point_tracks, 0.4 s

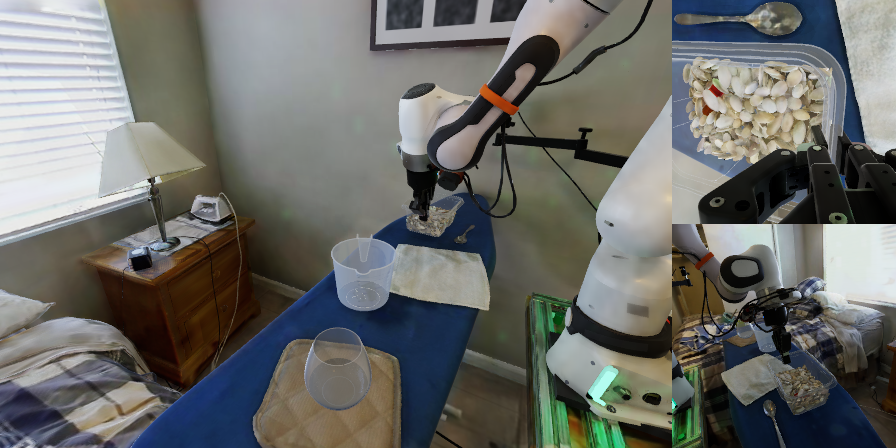R 242 -24 894, 21 72 66, -52 66 -55, 11. Camera 438, 0 -91 -41
0: (422.6, 180.0, 0.814)
1: (426.1, 211.6, 0.903)
2: (421.9, 218.8, 0.886)

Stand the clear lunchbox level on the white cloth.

0: (435.3, 196.4, 0.689)
1: (437.7, 232.1, 0.775)
2: (434.7, 237.9, 0.765)
